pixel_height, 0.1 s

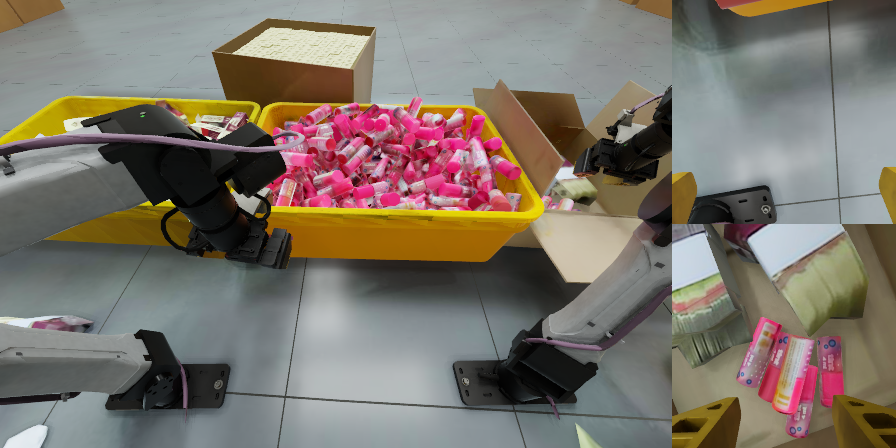R 597 402 479, 16 90 41, 92 1 -40, 48. L -147 383 247, 3 99 16, 99 0 -17, 94. Camera 566, 0 77 64, 100 0 0

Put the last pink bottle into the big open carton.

R604162225498503501501 L249256183500500500501
